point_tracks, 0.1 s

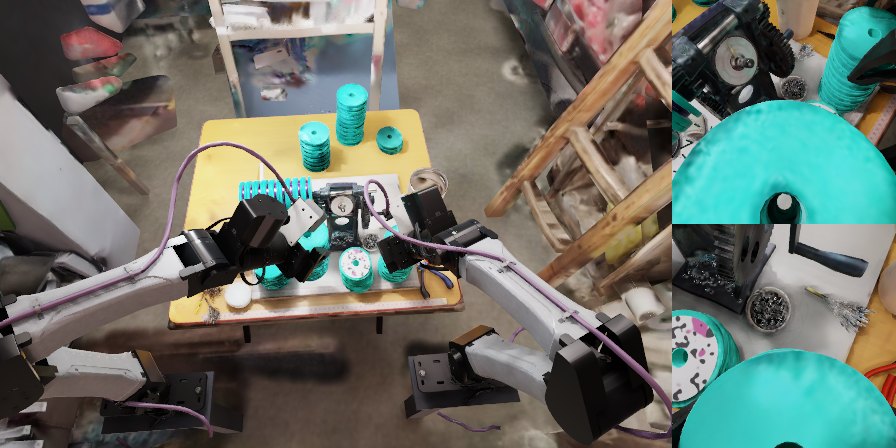R 136 43 845, -23 5 97, 88 -41 23, 79. L -48 31 757, 58 -9 81, 65 65 -39, 77. Camera 878, -1 -50 -87
0: (425.2, 244.0, 0.728)
1: (379.9, 254.0, 0.834)
2: (419.6, 234.5, 0.856)
10: (265.0, 249.1, 0.660)
11: (327.0, 257.7, 0.738)
12: (294.8, 223.8, 0.776)

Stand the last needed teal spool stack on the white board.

0: (424.7, 247.0, 0.737)
1: (385.7, 255.8, 0.845)
2: (415.0, 241.4, 0.862)
10: (271.3, 256.1, 0.709)
11: (325.1, 260.6, 0.791)
12: (302.6, 235.4, 0.821)
